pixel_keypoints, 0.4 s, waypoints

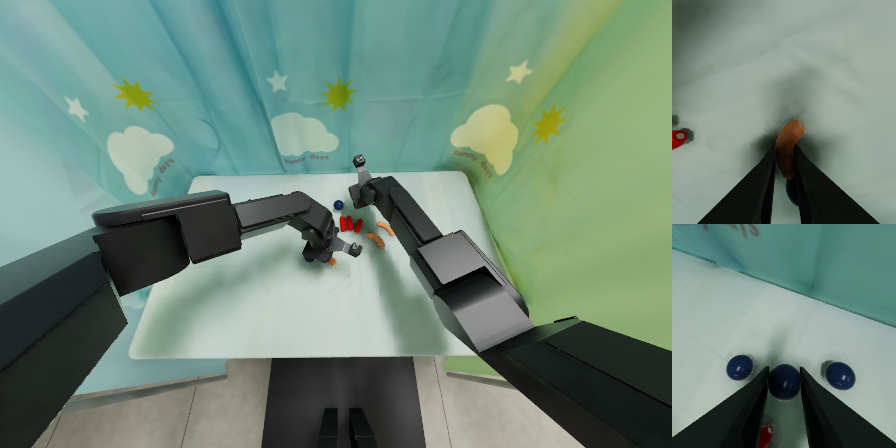R 68 -94 723, -28 -7 96, 90 -36 24, 33. L -31 92 650, 8 56 82, -34 79 -51, 19. Base. Camera 629, 0 -50 -87

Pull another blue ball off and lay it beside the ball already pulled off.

R538459543517466539528460535 L485515503487560498494538507 B500500500
